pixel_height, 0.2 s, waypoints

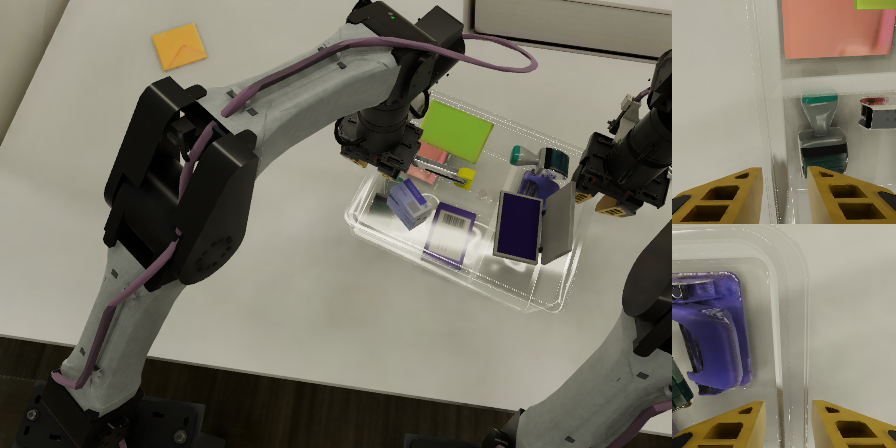R 378 626 326, -2 100 0, 90 1 -44, 23. L 86 624 371, 6 100 7, 89 -2 -46, 23. Camera 707, 5 91 41, 100 -5 0

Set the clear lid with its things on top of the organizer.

R603194101501498498499 L368157100499497503501
